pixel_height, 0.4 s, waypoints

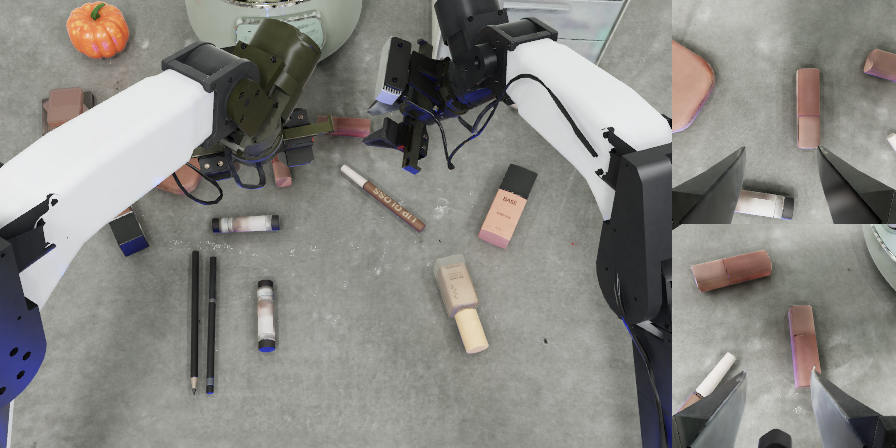R 44 648 490, -63 75 19, 17 -11 98, 38. L -91 626 429, -7 92 39, 98 -2 21, 44. Camera 703, 0 88 48, 100 0 0

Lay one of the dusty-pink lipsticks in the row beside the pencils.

R374113048500491503501 L276153056495499502499
